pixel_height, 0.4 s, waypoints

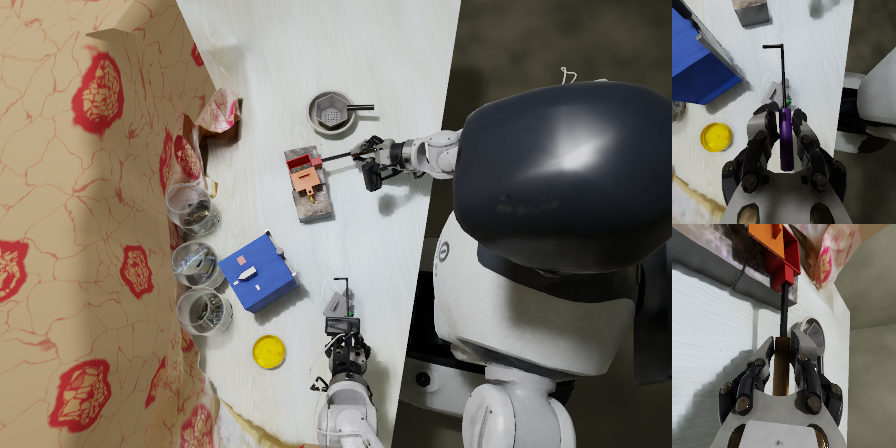R 51 1126 516, -87 45 20, -21 -71 67, 22. L 27 1050 53, 2 67 74, 100 -1 -3, 18. Camera 1206, 0 96 27, 100 0 0

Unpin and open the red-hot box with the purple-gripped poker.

R355154080500500500478 L355366134499508500482
